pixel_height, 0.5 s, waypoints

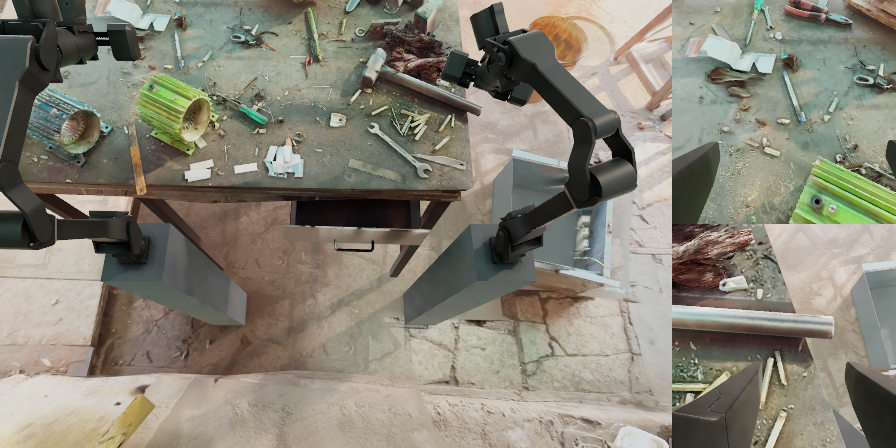R 336 756 607, 14 88 46, 93 4 -36, 41. L -447 637 615, 2 64 77, 100 -2 -1, 86. Camera 920, 1 94 34, 100 -1 0

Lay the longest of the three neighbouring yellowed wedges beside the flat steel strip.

R450115059476525508493
